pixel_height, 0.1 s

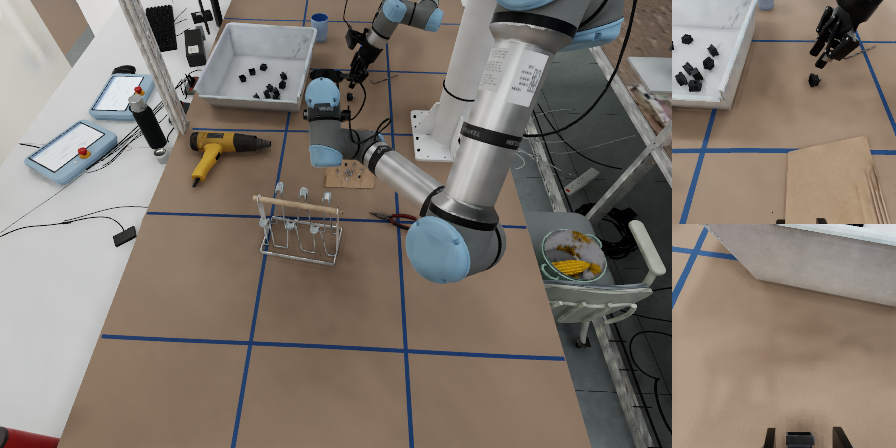R 58 919 1312, -46 89 -5, -13 -1 99, 44. L -23 778 925, 2 77 64, 100 0 -4, 24. Camera 1000, 0 82 57, 100 0 0

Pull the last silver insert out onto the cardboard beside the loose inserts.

R351081087505501457499 L328120222500500500499
